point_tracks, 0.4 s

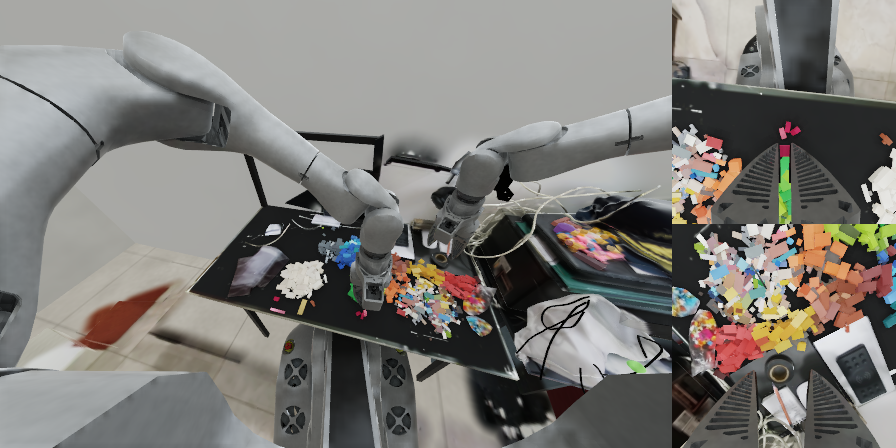R 357 84 634, 16 63 76, -69 -48 54, 69. L 89 235 568, 1 75 67, -99 -7 10, 13. Base. Camera 597, -1 -75 -67
0: (453.0, 226.7, 0.543)
1: (455.6, 256.4, 0.610)
2: (429.1, 241.8, 0.658)
10: (369.6, 280.0, 0.488)
11: (359.8, 301.1, 0.570)
12: (370.8, 302.4, 0.567)
base: (0.000, 0.000, 0.000)

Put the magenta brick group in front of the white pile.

0: (453.0, 226.7, 0.543)
1: (455.9, 256.6, 0.609)
2: (428.9, 241.7, 0.659)
10: (369.4, 278.5, 0.485)
11: (360.3, 300.0, 0.566)
12: (370.0, 301.1, 0.563)
